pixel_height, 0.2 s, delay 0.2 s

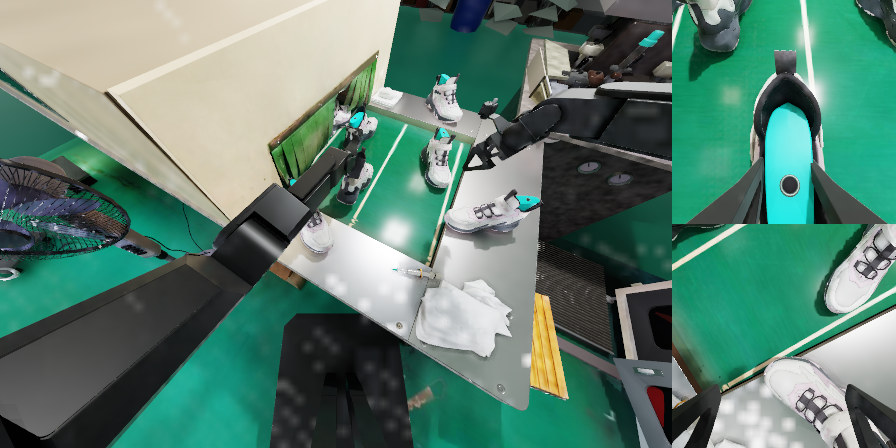R 398 368 413, -15 95 26, 84 -1 54, 91. L 65 483 509, 35 71 61, 87 -1 -49, 31. Base. Camera 616, 0 87 49, 100 0 0

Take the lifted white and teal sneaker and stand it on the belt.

R500170238491458491501 L351173119496500502483 B500500500
